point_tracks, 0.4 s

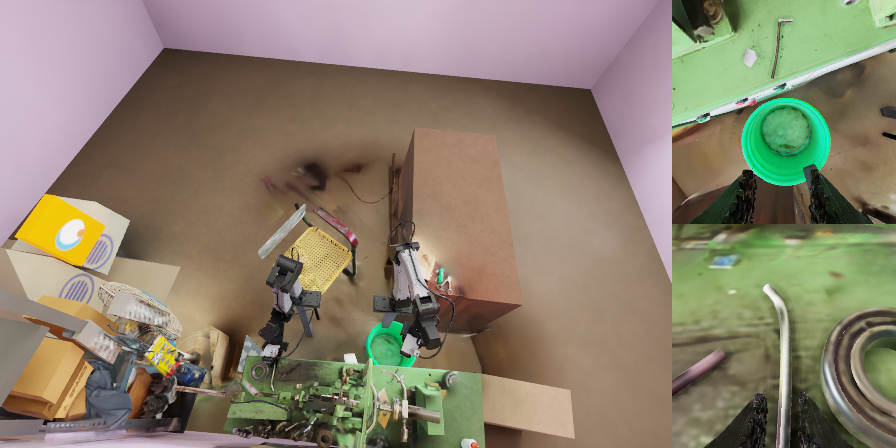R -263 600 1328, -9 100 3, -100 -9 5, 18. L 285 477 1231, -17 76 62, -90 -38 22, 28. Camera 1470, 0 -52 -85
0: (276.5, 337.1, 1.325)
1: (278.7, 365.4, 1.327)
2: (269.8, 364.4, 1.329)
10: (418.3, 327.9, 1.156)
11: (402.5, 342.1, 1.236)
12: (414.1, 347.7, 1.226)

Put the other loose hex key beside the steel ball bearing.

0: (271.0, 326.3, 1.282)
1: (276.7, 354.2, 1.295)
2: (265.2, 353.9, 1.295)
10: (418.3, 328.0, 1.156)
11: (402.4, 342.1, 1.236)
12: (414.2, 347.8, 1.225)
